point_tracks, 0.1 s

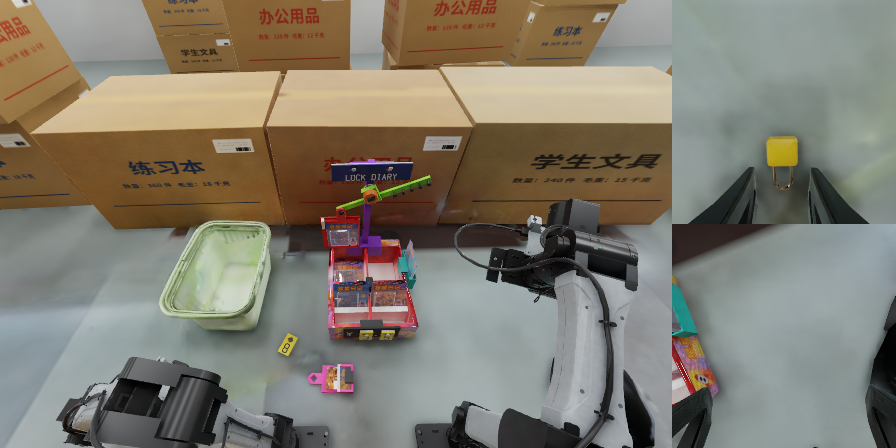R 385 115 602, 18 29 94, 93 25 -26, 97. L -395 443 700, 11 39 91, 96 18 -20, 33. Camera 822, -2 -68 -73
0: (545.0, 269.9, 0.489)
1: (486.8, 269.8, 0.617)
2: (547.3, 286.1, 0.586)
10: (141.1, 412.7, 0.591)
11: (186.3, 405.5, 0.695)
12: (168.0, 399.0, 0.706)

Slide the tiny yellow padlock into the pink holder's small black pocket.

0: (545.1, 269.7, 0.489)
1: (486.7, 269.6, 0.617)
2: (547.4, 286.0, 0.586)
10: (141.2, 413.0, 0.591)
11: (185.7, 406.0, 0.695)
12: (169.1, 400.0, 0.704)
